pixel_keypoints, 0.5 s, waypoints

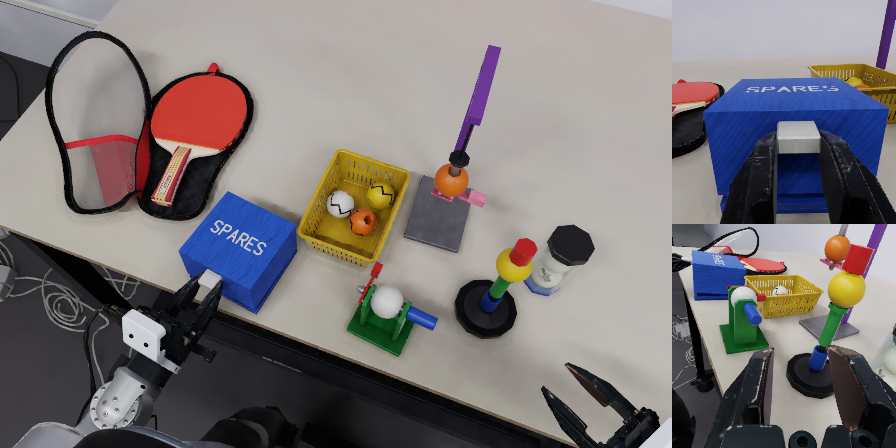R 231 163 541, -60 -64 47, 77 -62 15, 32. L -159 76 664, 48 -80 36, 88 42 -23, 22. Camera 687, 0 -48 -88

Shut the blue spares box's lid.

R831877500706766500744711501 L319730498401621495360586504
